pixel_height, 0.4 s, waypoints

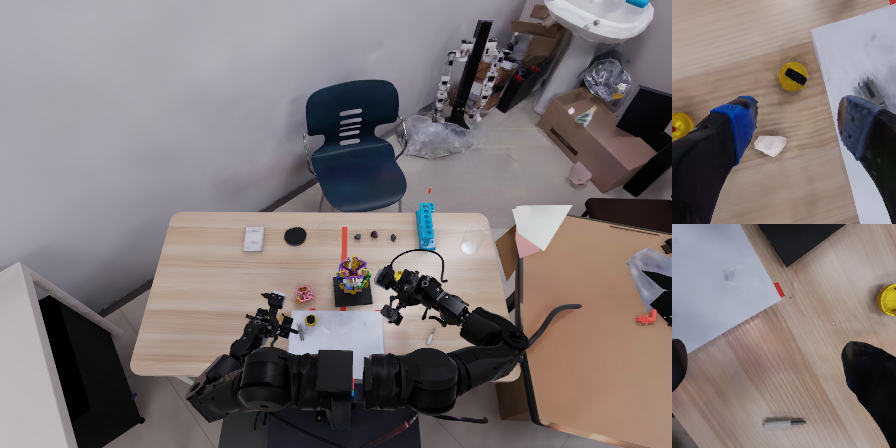R 141 1080 414, -32 91 24, 52 -4 85, 79. L -194 1200 396, 15 87 47, 95 0 -30, 45. Camera 1249, -1 85 53, 100 2 0

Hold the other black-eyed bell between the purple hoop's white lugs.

R391299169500500500501 L284318013501500500499
